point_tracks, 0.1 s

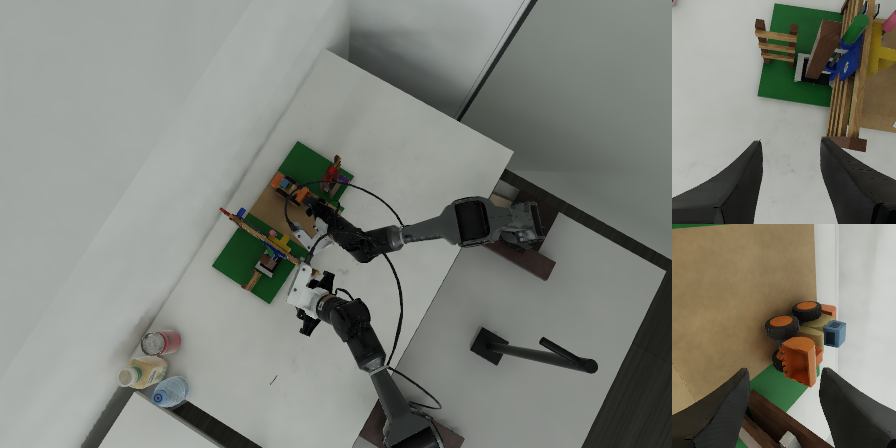R -57 -43 1391, -51 -43 75, -46 -60 -65, 47. L -73 169 1248, -46 -5 89, 39 -91 15, 39. Camera 1440, 0 -17 -99
0: (337.5, 227.6, 1.301)
1: (319.9, 215.3, 1.413)
2: (307.1, 199.1, 1.369)
10: (327.6, 307.7, 1.142)
11: (309.3, 285.8, 1.252)
12: (299.0, 309.6, 1.244)

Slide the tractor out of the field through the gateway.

0: (334.9, 222.6, 1.300)
1: (316.5, 209.2, 1.409)
2: (304.4, 193.3, 1.364)
10: (327.5, 307.7, 1.142)
11: (309.4, 285.6, 1.252)
12: (298.9, 309.8, 1.244)
